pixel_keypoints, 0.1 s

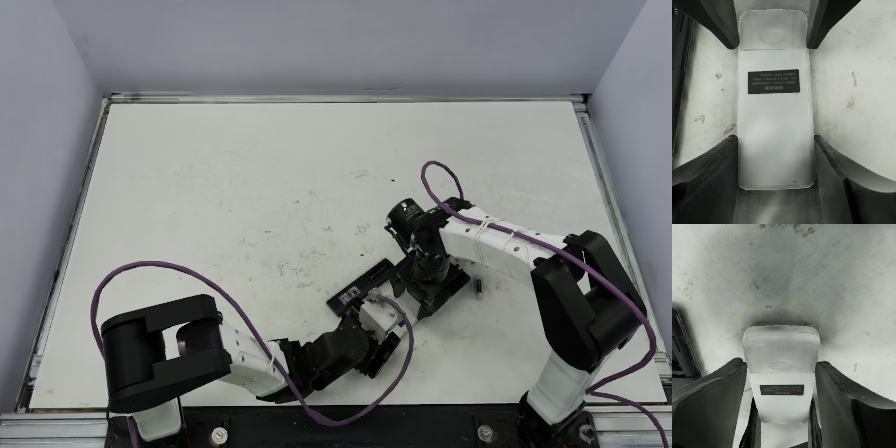R 142 143 985, 6 48 87, 67 63 -40, 50. L 78 200 962, 66 -27 70, 67 63 -39, 54. Camera 947, 0 -51 -86

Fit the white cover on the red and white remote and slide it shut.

R579581496562607492585639496 L492718510540689524526665509
